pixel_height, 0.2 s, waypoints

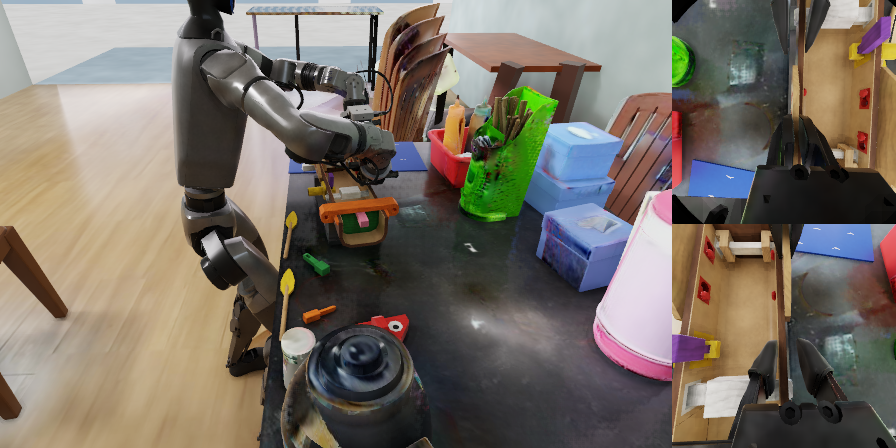R 73 429 850, -9 74 67, 99 -2 15, 21. L 56 403 943, 11 88 -46, -98 3 -19, 6. Camera 519, 0 54 84, 100 0 0

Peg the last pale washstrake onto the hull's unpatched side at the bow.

R367178110500498502501 L360154117502498498513
